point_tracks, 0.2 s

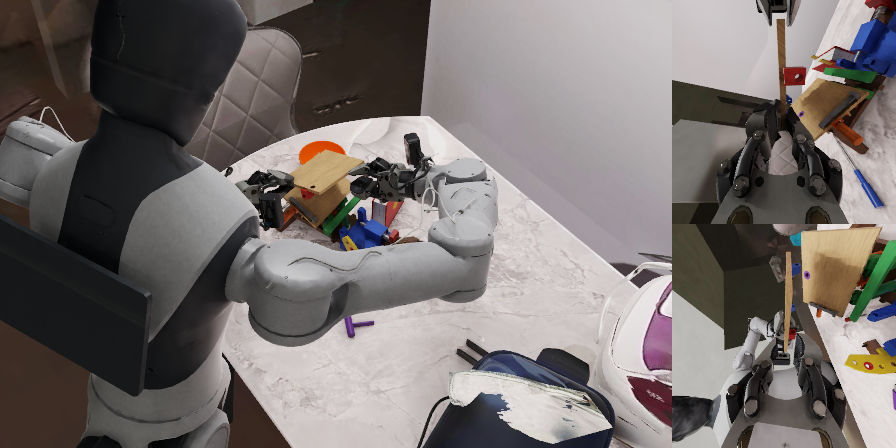R 37 -94 1704, -87 -12 48, 18 82 55, 23. L -99 -87 1737, 83 -39 40, 14 84 52, 7. Camera 1398, 0 -69 -72
0: (407.6, 183.7, 1.647)
1: (352.1, 168.8, 1.692)
2: (355.7, 186.7, 1.716)
10: (237.8, 203.9, 1.689)
11: (289.6, 187.8, 1.744)
12: (287.4, 176.4, 1.730)

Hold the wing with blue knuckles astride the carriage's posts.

0: (398.8, 183.1, 1.659)
1: (343.6, 167.8, 1.702)
2: (347.0, 186.1, 1.726)
10: (237.8, 204.0, 1.689)
11: (289.3, 186.3, 1.742)
12: (287.7, 177.9, 1.732)
